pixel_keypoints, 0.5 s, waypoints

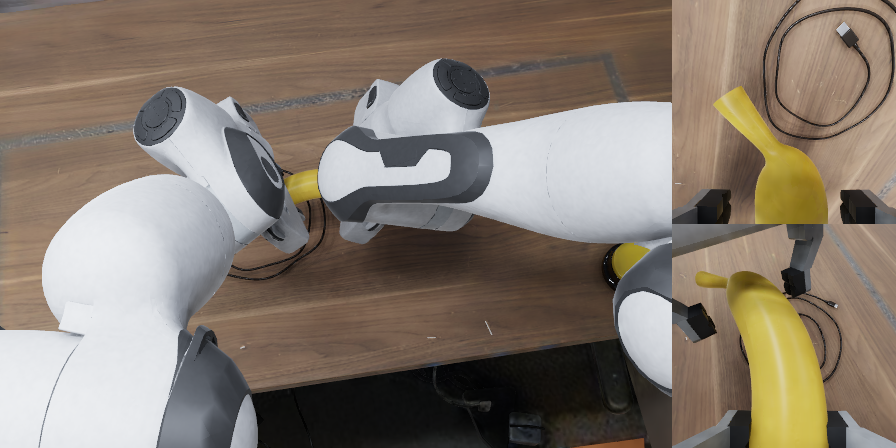R 14 -53 1087, -42 34 84, 12 -90 42, 35. L -69 -41 1077, 40 25 88, -41 -81 42, 60. Camera 1136, 0 -42 -91

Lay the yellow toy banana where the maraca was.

R551386500508465501513419499 L406414504441428499457479510
